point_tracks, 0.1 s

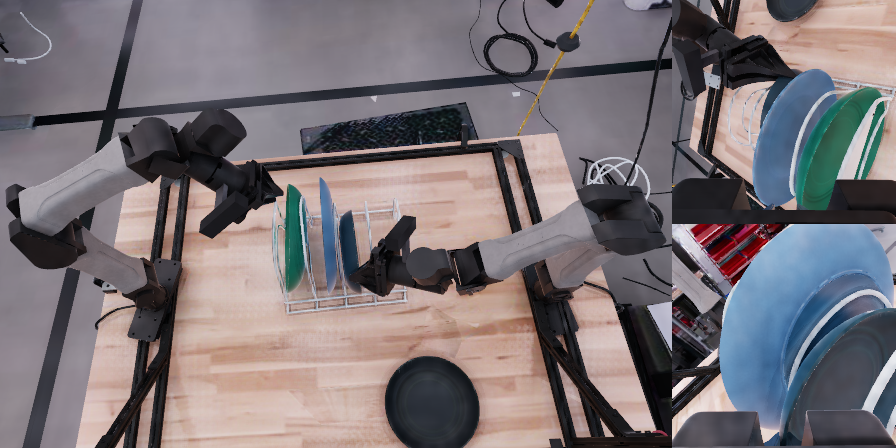R 40 114 923, -87 -14 47, 48 -46 75, 5. L -118 -58 843, 67 45 59, -73 52 44, 19. Camera 1028, -8 -43 -90
0: (409.3, 290.6, 0.867)
1: (352.5, 281.6, 0.914)
2: (357.7, 275.2, 0.932)
10: (223.4, 160.1, 0.772)
11: (268.0, 199.3, 0.851)
12: (281.7, 188.1, 0.834)

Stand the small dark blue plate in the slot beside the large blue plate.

0: (409.3, 290.7, 0.867)
1: (350.8, 283.9, 0.908)
2: (359.3, 273.4, 0.938)
